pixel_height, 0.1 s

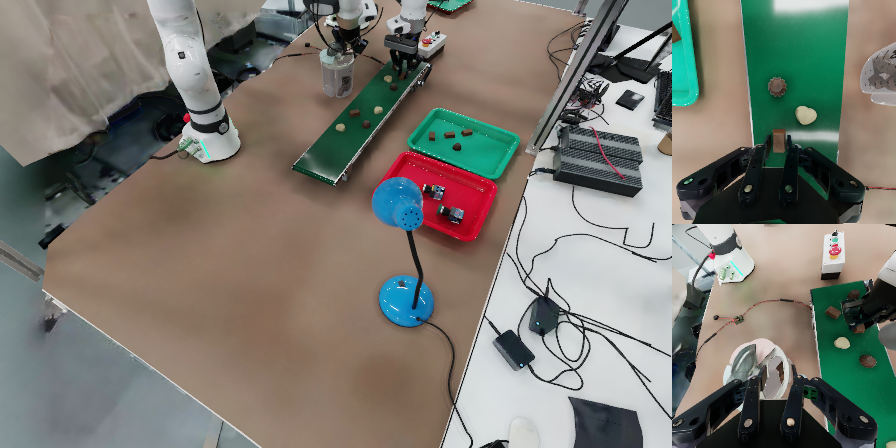R 41 685 1287, 5 89 46, 85 21 -48, 42. L 255 780 1292, 0 100 1, -85 -1 53, 29. Camera 861, -2 81 58, 100 2 0

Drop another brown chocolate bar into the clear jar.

R362056178500502500501 L404074081500500500471
